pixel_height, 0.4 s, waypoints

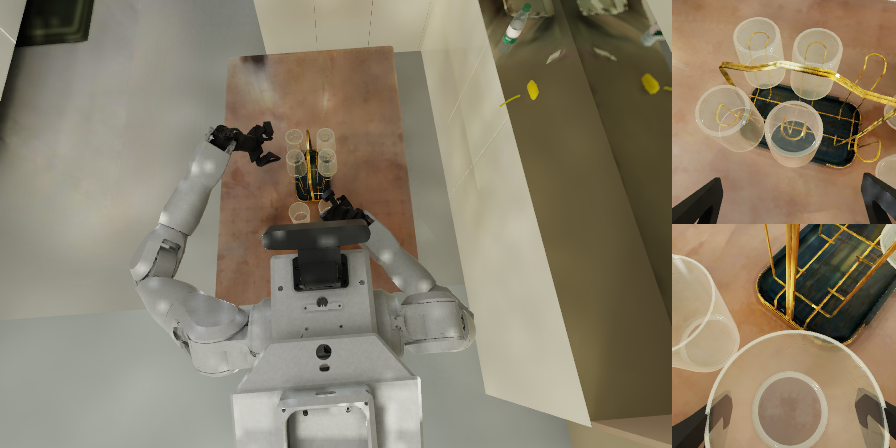R -33 1316 507, -49 71 50, 72 1 69, 76. L -229 1146 671, 66 72 24, 33 1 -94, 86. Camera 1410, 0 95 32, 100 1 0

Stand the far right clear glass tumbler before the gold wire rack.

R330208096502500500488 L273149264500500500501
